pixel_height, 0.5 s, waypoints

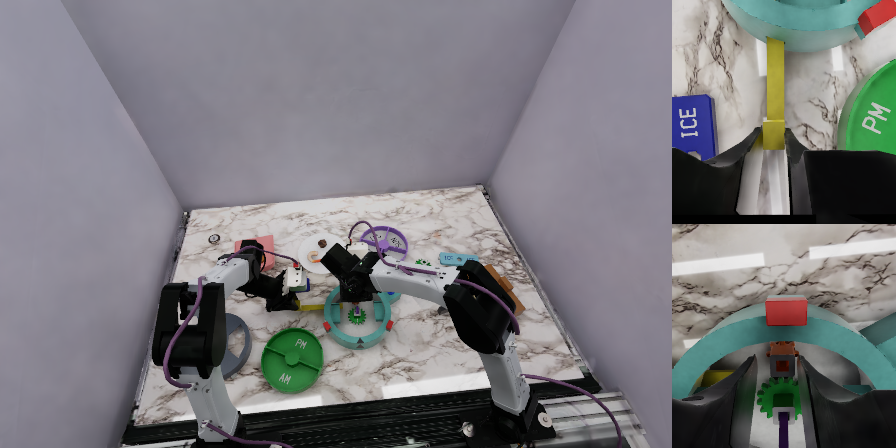R 37 843 453, -1 87 49, 100 -1 4, 33. L -129 834 423, 77 64 3, 4 0 -100, 15. Camera 882, -2 76 65, 100 2 0

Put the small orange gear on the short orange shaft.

R356288090499500500499 L296304048500500500486
